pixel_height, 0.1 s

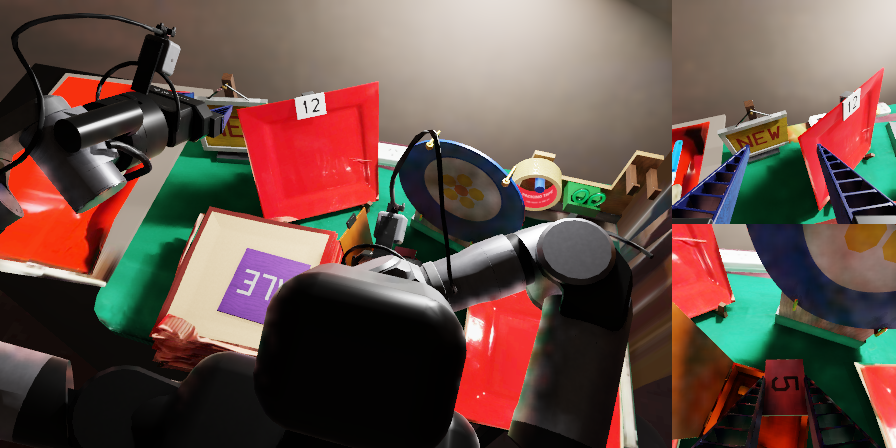R 116 767 449, 33 59 73, 94 -14 -30, 39. L -200 553 609, 37 43 83, 91 0 -41, 69. Camera 843, 0 83 56, 100 0 0

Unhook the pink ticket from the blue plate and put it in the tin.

R400265071499512507462 L209102290500500500501
